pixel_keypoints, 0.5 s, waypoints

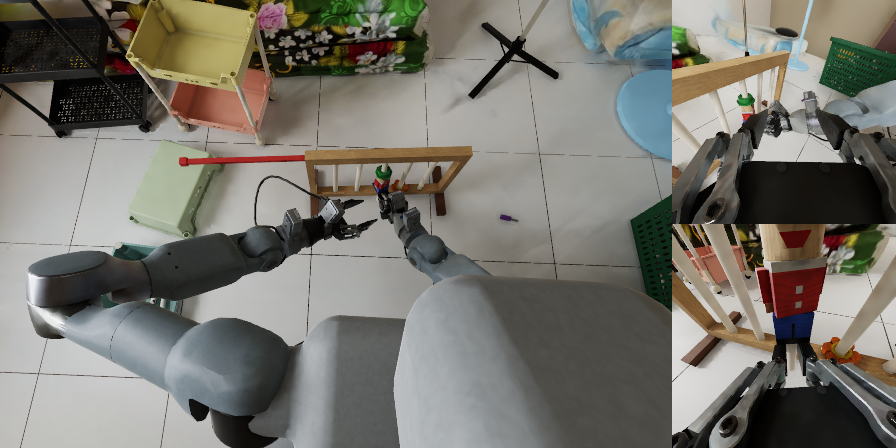R 145 -107 1190, -34 -62 71, 92 -36 13, 15. L 82 -33 940, 85 -30 43, 49 75 -44, 65. Camera 1201, 0 -28 -96

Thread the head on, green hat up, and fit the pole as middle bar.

R560482497541450497546448495 L492502499540499499523463499
